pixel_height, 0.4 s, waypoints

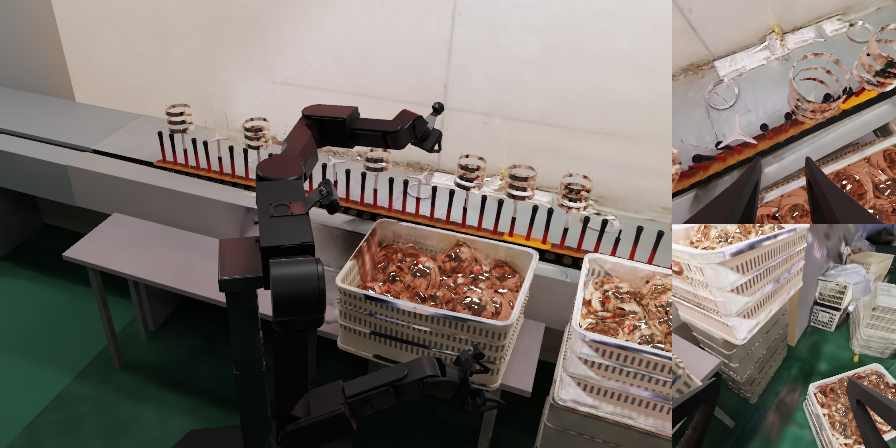R 361 1146 1008, 93 36 10, 11 0 -99, 99. L 296 898 1723, 52 71 47, 67 0 -74, 33. Base. Camera 1425, 0 56 83, 100 0 0

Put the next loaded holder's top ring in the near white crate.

L434147527500500500501 B518491500
